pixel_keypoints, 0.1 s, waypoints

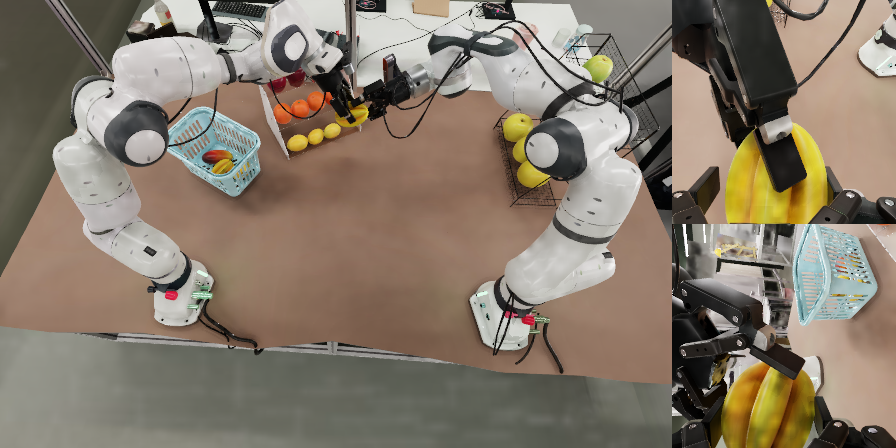R 59 -346 1001, -90 43 6, 19 27 94, 73. L 55 -342 1006, 56 53 64, -7 79 -61, 87. Camera 1112, 1 -44 -90

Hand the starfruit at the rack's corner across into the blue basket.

R555308501519326522521341484 L496294506516354510517327504
